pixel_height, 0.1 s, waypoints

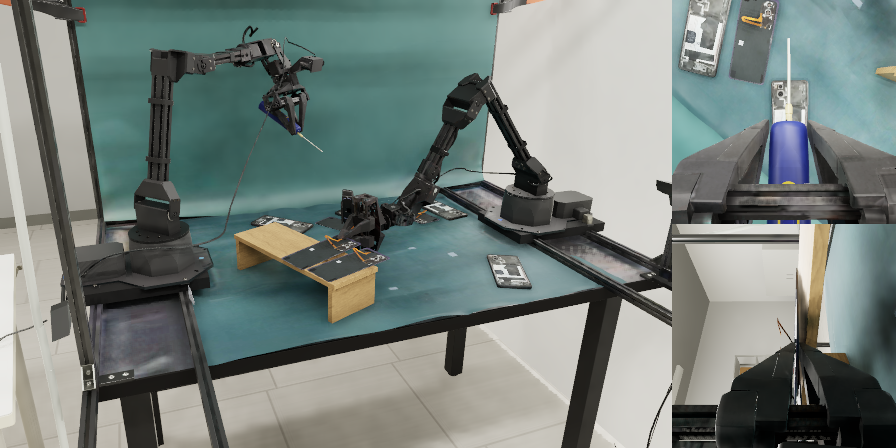R 10 459 1102, -75 2 -66, 1 100 2, 2. L -99 282 1401, 33 92 -19, -43 -3 -90, 27. Camera 553, 0 36 93, 100 -1 0

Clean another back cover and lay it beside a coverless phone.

R339234103500499500498 L292131266500500500473
